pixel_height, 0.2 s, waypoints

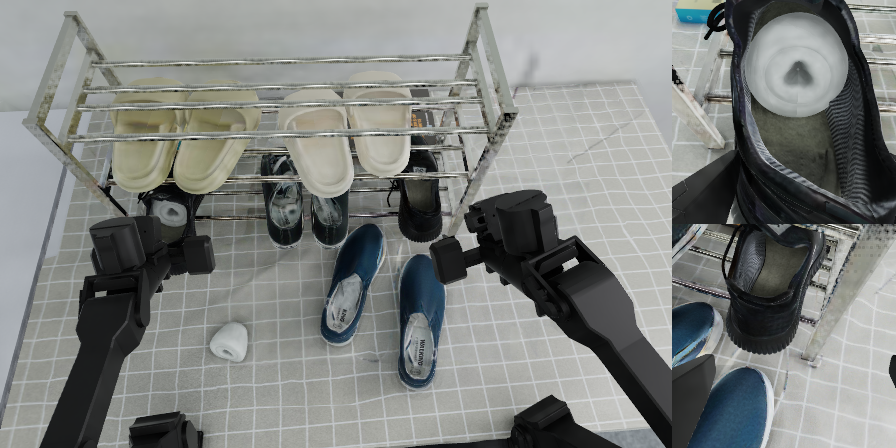R 219 642 324, -16 70 70, 95 -8 30, 86. L -301 717 342, -6 65 76, 100 0 9, 65. Camera 864, 0 88 47, 100 0 0

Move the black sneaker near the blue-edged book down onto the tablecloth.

R473231222499500500500 L167241149501500501459
